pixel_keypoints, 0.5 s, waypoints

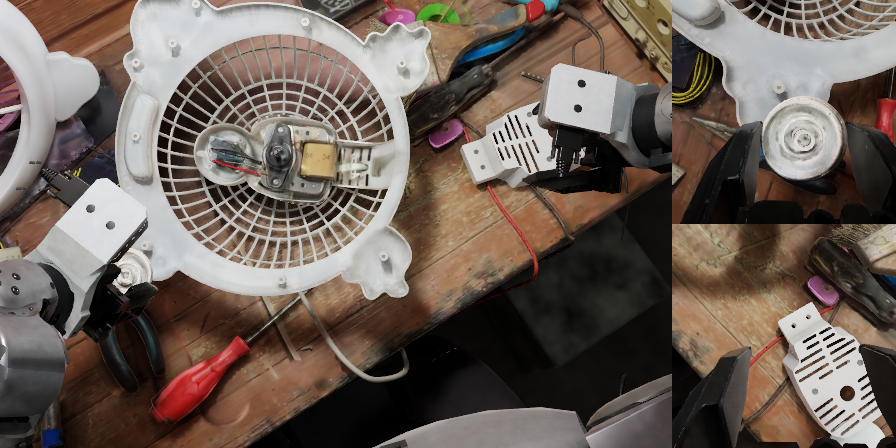R 178 -70 710, -56 6 83, 19 -96 19, 59. L -174 41 673, 30 -9 95, 75 64 -18, 45. Camera 782, 0 -23 -97

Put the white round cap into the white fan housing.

R786308528688434531680315529 L279487511377502512336448508
